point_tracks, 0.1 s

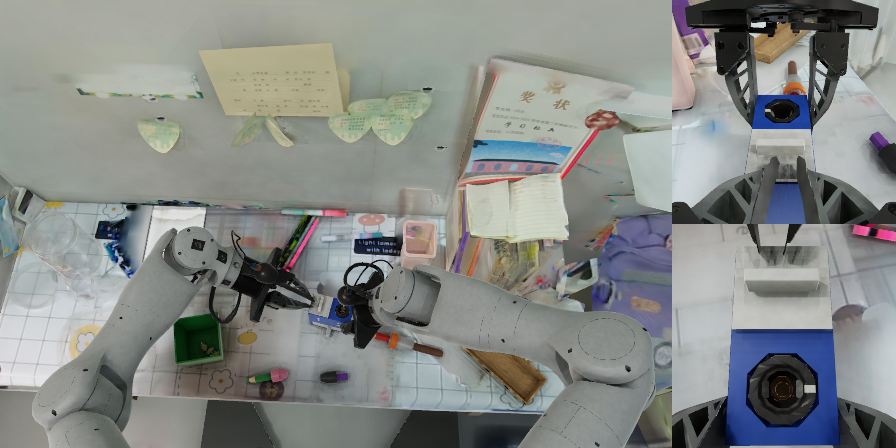R 18 185 1197, -44 25 86, 26 -88 39, 44. L -52 152 1166, 84 40 37, -25 89 -39, 16. Camera 1227, -1 -41 -91
0: (374.0, 307.4, 1.094)
1: (340.7, 330.3, 1.185)
2: (348.6, 300.5, 1.210)
10: (255.5, 279.1, 1.122)
11: (307.2, 309.8, 1.159)
12: (312.1, 292.5, 1.173)

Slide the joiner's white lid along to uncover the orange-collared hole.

0: (374.0, 307.4, 1.094)
1: (341.6, 327.0, 1.188)
2: (347.8, 303.8, 1.207)
10: (258.9, 278.8, 1.122)
11: (310.4, 309.8, 1.158)
12: (315.3, 292.9, 1.172)
